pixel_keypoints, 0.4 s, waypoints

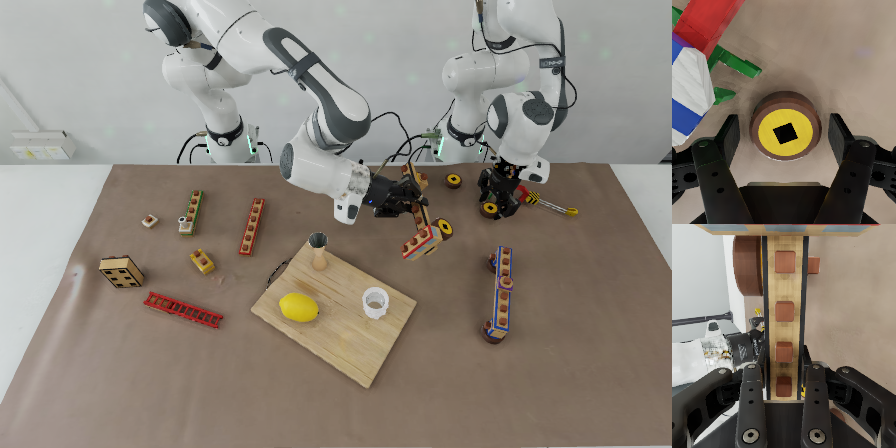R 196 -44 924, 86 24 45, -50 54 68, 32. L 445 -45 1129, 0 60 80, 37 75 -55, 70. Camera 897, 1 -59 -81

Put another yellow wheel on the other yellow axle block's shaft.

R541452500585469512579476488 L667438501657488512647470492
